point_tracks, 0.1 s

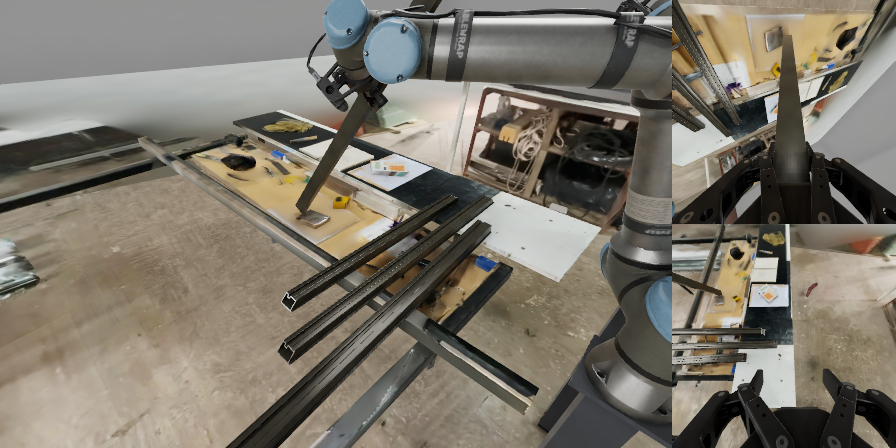R 730 -407 947, -34 52 78, 73 -39 57, 88. L 80 -313 846, 19 6 98, -62 -77 17, 45. Camera 711, 0 -82 -57
0: (639.6, 38.8, 0.853)
1: (589.5, 82.2, 0.917)
2: (600.5, 76.8, 0.978)
10: (362.3, 75.9, 0.728)
11: (359.6, 90.5, 0.851)
12: (376.0, 108.6, 0.840)

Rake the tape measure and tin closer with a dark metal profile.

10: (364.4, 72.8, 0.722)
11: (366.5, 93.8, 0.842)
12: (372.7, 100.6, 0.837)
